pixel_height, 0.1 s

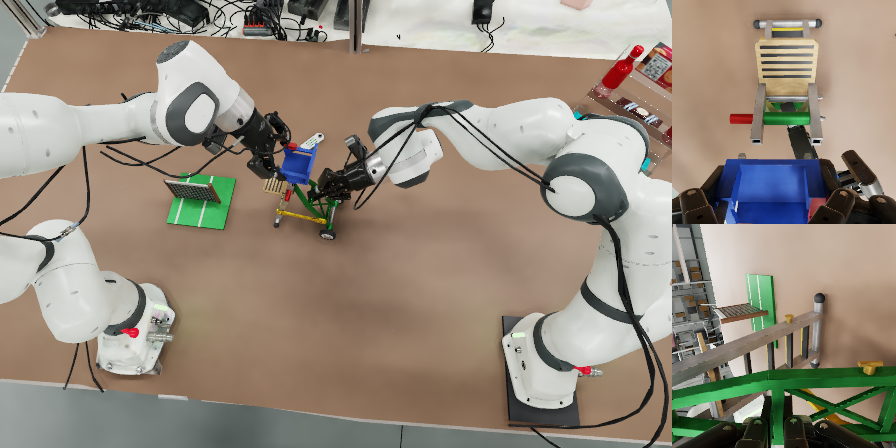R -52 1030 521, -87 46 -19, 48 87 -9, 11. L -109 869 520, 49 86 -13, 23 2 97, 77. Camera 1162, 1 92 39, 100 -1 0

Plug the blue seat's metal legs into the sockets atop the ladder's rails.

R314195132500500500490 L289161290502497499460
